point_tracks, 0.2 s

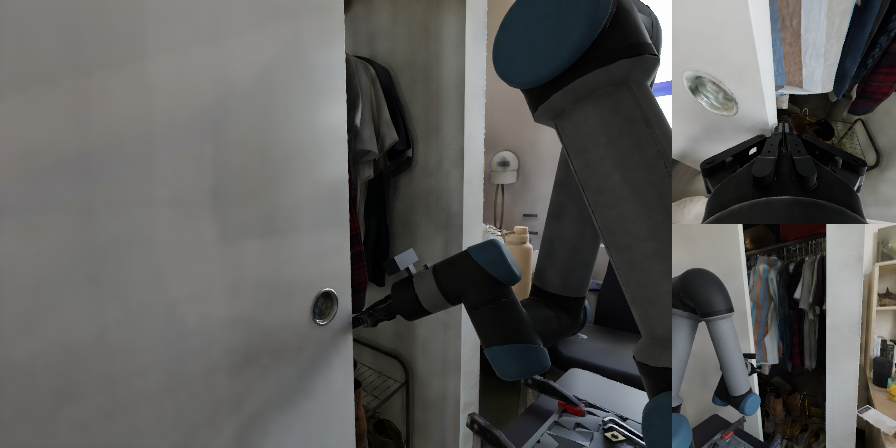R 43 191 647, -72 47 52, 54 -11 84, 1. Camera 395, -3 -99 -11
0: (408.3, 299.3, 0.585)
1: (355.3, 322.2, 0.638)
2: (360.5, 318.4, 0.656)

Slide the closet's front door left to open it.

0: (381.3, 312.0, 0.529)
1: (325.6, 336.2, 0.582)
2: (331.7, 331.9, 0.599)
